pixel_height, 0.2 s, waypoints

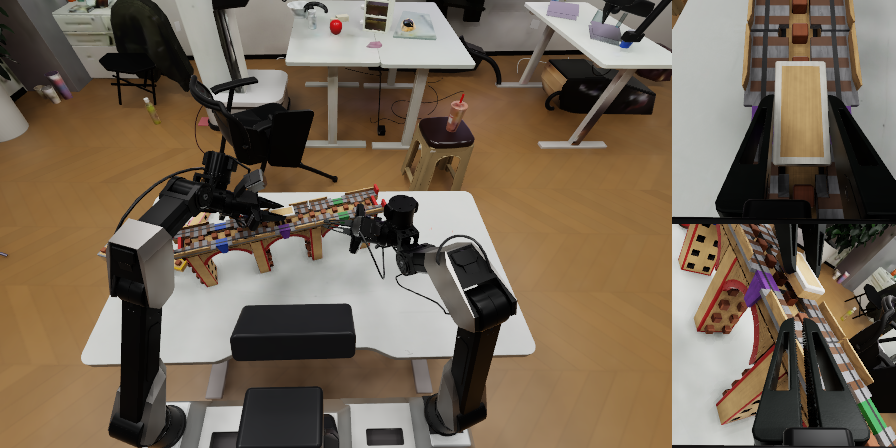R -12 577 462, -97 5 24, 17 -56 81, 5. L -137 590 510, 82 51 25, 28 1 -96, 31. Camera 804, 1 78 63, 100 -1 0

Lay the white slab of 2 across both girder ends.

R328224227500500500499 L280215208498500499469
